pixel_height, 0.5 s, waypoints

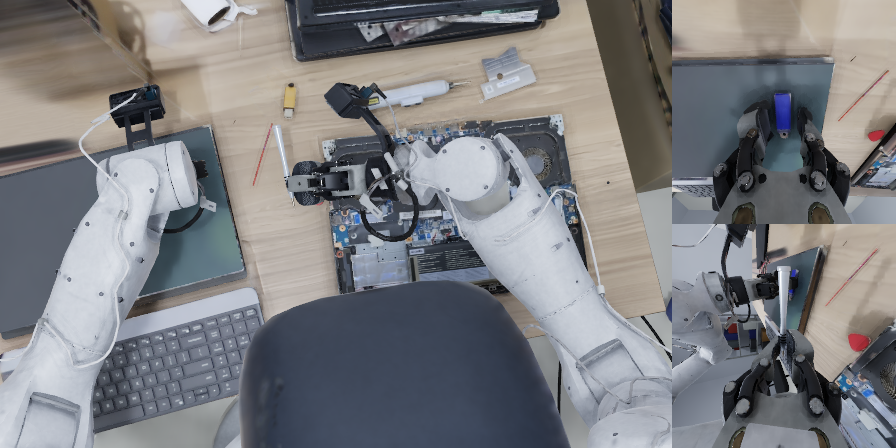R -56 1093 232, -93 38 2, 37 89 26, 8. L -229 1172 263, -6 96 26, 97 0 25, 35. Camera 1216, 0 99 16, 100 0 0

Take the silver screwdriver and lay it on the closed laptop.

R294184123500500500492 L208161126511504470501
